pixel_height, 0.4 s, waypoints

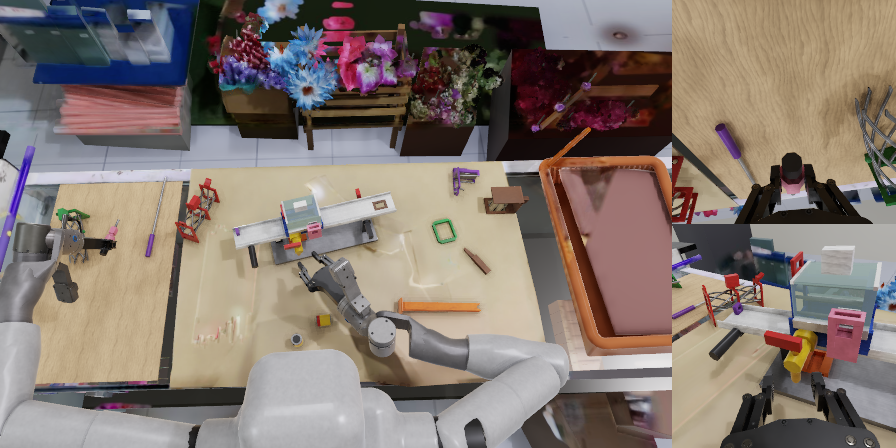R -71 1019 348, -64 21 74, 76 7 64, 36. L -582 1047 407, 4 94 35, -99 -1 13, 22. Camera 1125, -1 92 40, 100 1 0

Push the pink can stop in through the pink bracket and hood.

R309261106500500500501 L106239091502500500478
